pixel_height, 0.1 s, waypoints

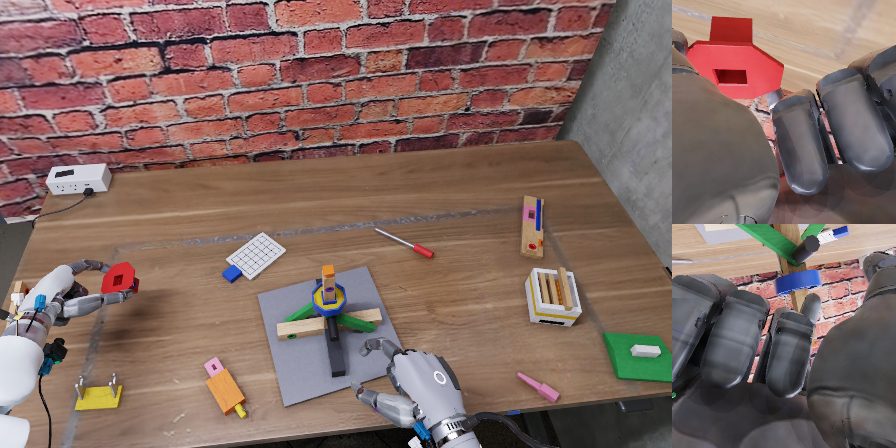R 44 725 306, -64 67 38, -29 25 -92, 41, tips -61 -140 232, -57 -189 232, -26 -147 133, -5 -150 127, 11 -158 120. L -409 736 470, 47 81 36, -73 12 67, 67, tips -82 130 218, -83 211 218, -34 149 119, -14 153 120, 4 157 115. Camera 873, 0 76 65, 100 0 0

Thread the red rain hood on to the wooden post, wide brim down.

R345350185511486503503t500500500i500501500m500500500r500500500l500500500 L133288160510508488457i500500500m500500500l500500500
